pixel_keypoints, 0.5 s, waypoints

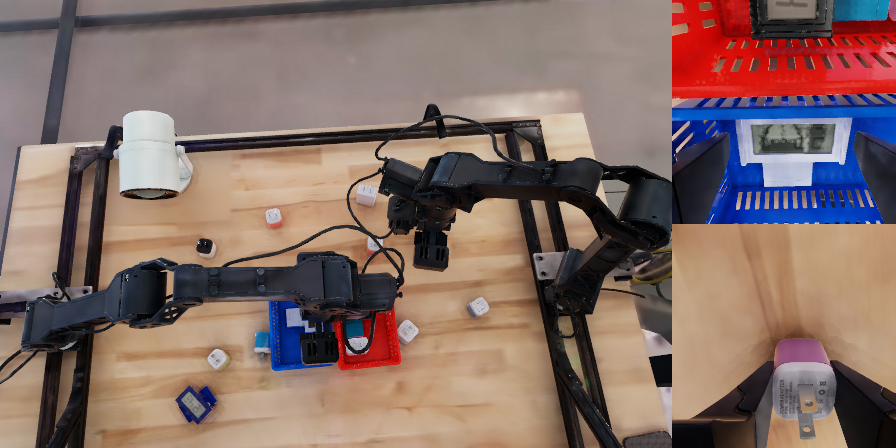R 180 15 964, 2 34 94, 14 -93 33, 29. L -45 165 898, -15 35 92, 8 94 -34, 67. Camera 942, 0 -33 -94

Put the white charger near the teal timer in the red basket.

R601479429591522442590507433 L461620437455676446461605447
